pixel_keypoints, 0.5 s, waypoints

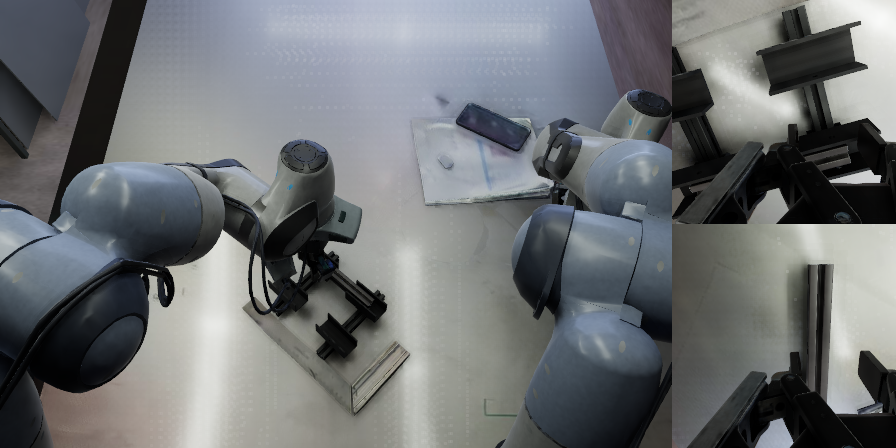R 482 -6 1223, 0 53 85, -94 -29 18, 49. L -50 79 1160, -2 52 86, -51 -74 43, 50. Camera 1105, 0 -52 -85

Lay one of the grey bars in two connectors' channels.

R759444500757504500719487500 L465518495455550493481584497
